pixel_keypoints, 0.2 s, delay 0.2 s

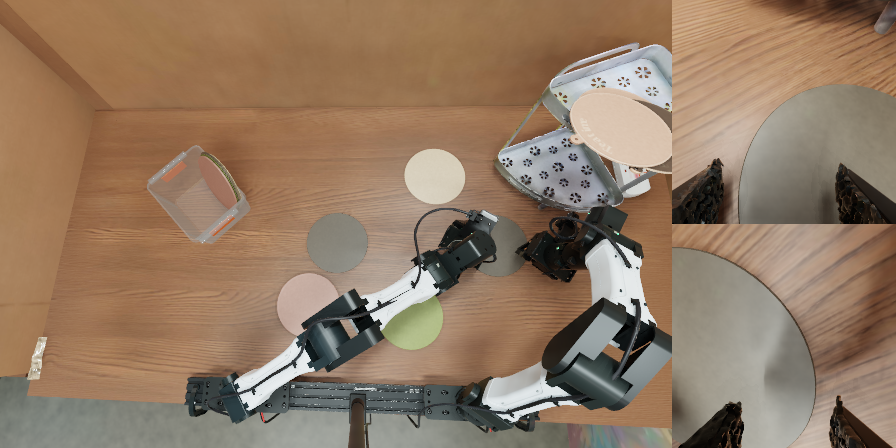R 463 80 889, -12 11 99, 79 61 3, 42. L 347 18 919, 59 -41 70, 78 51 -36, 54. Camera 945, -6 -27 -96

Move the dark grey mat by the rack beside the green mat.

R728550506682541505700562505 L624544495654519495629498493
